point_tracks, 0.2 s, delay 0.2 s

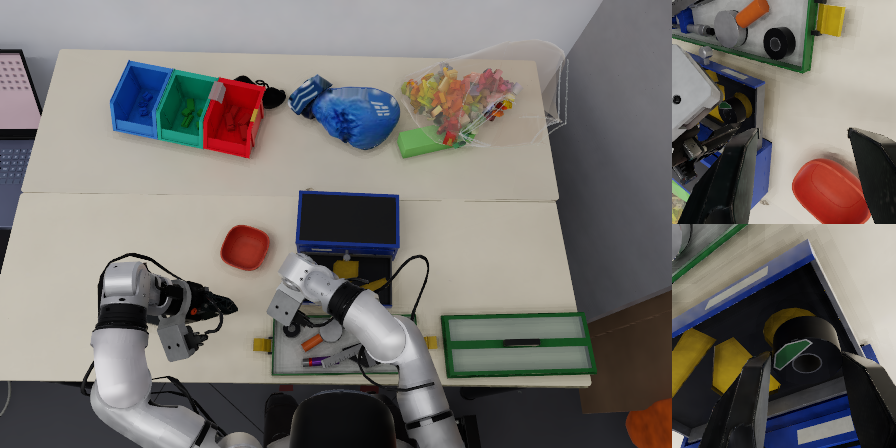R -50 109 979, 6 20 98, -85 -51 16, 34. L -196 151 877, 56 30 77, -82 27 50, 44. Camera 1018, 2 -37 -93
0: (302.0, 274.3, 0.861)
1: (321.7, 288.1, 0.974)
2: (298.3, 273.4, 0.983)
10: (165.6, 297.9, 0.785)
11: (209.7, 314.4, 0.893)
12: (236.0, 307.8, 0.861)

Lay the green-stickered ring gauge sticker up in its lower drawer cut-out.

0: (304.3, 274.0, 0.875)
1: (318.1, 281.6, 0.991)
2: (309.6, 276.1, 0.995)
10: (165.8, 298.7, 0.789)
11: (209.8, 316.1, 0.896)
12: (235.8, 309.2, 0.864)
